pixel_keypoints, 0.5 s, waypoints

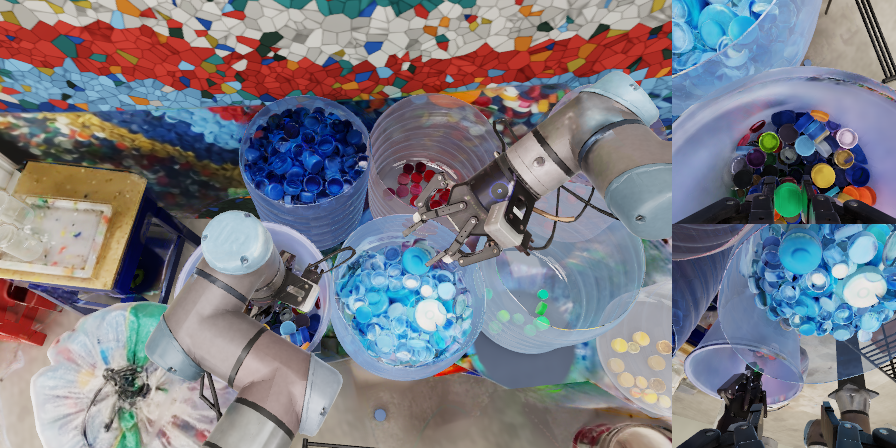R 127 33 649, -66 56 50, 56 81 -16, 50. L -105 133 790, 3 37 93, -44 84 -32, 24. Camera 1005, 0 -38 -92

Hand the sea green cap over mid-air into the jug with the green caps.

R600475566520516512547577497 L405613403450609421457595396
